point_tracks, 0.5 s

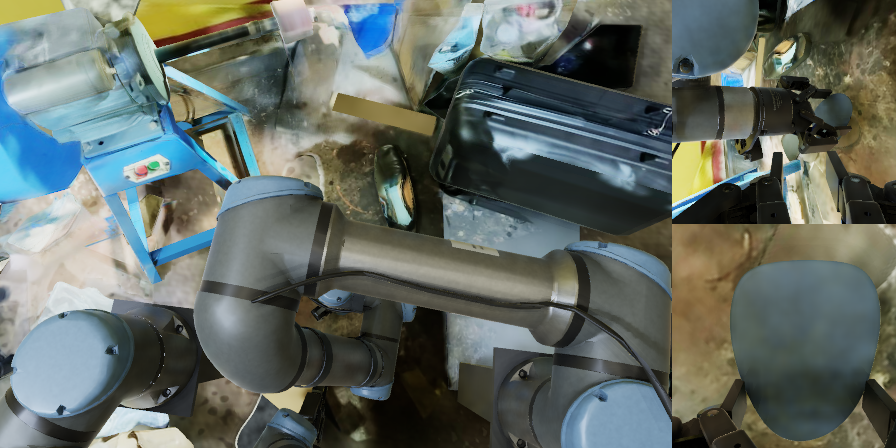R 9 188 1152, 4 25 97, 77 -62 13, 78. L -30 319 919, 20 -72 67, 7 69 72, 31. Camera 1217, -5 -25 -97
0: (338.0, 295.3, 1.036)
1: (324.3, 313.3, 1.146)
2: (355.0, 287.9, 1.159)
10: (305.4, 450.7, 0.839)
11: (321.8, 392.7, 0.937)
12: (319.3, 381.2, 0.900)

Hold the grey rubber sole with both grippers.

0: (345.9, 286.0, 1.002)
1: (337.6, 311.9, 1.099)
2: (341.9, 288.4, 1.123)
10: (308.4, 442.0, 0.845)
11: (324.3, 385.3, 0.943)
12: (321.9, 373.5, 0.906)
